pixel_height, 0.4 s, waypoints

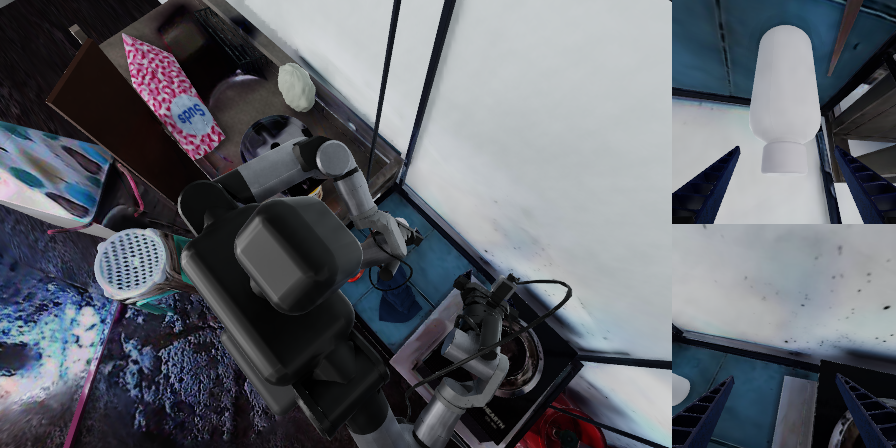R 417 956 133, 45 57 68, 83 1 -56, 103. L 209 1061 338, 32 81 49, -84 1 54, 98. Camera 1196, 0 95 30, 100 0 0

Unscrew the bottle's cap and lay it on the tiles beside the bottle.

L398225099516524489502
